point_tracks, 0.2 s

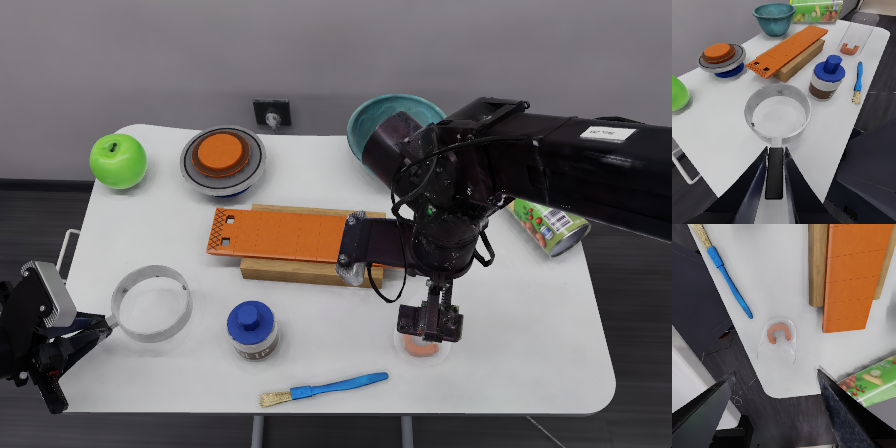R 104 74 632, 1 55 84, 19 -82 53, 87. L -282 122 675, 66 -11 74, 58 70 -42, 16. Camera 708, -1 -53 -85
0: (446.4, 233.7, 0.531)
1: (425.1, 336.5, 0.603)
2: (435.2, 250.5, 0.660)
10: (-16.8, 356.0, 0.587)
11: (103.3, 339.5, 0.668)
12: (91.0, 315.9, 0.683)

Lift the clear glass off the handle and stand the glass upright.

0: (449.4, 236.4, 0.526)
1: (428.6, 339.3, 0.599)
2: (437.0, 250.9, 0.655)
10: (-8.7, 368.2, 0.594)
11: (107.5, 347.3, 0.677)
12: (101.0, 334.2, 0.686)
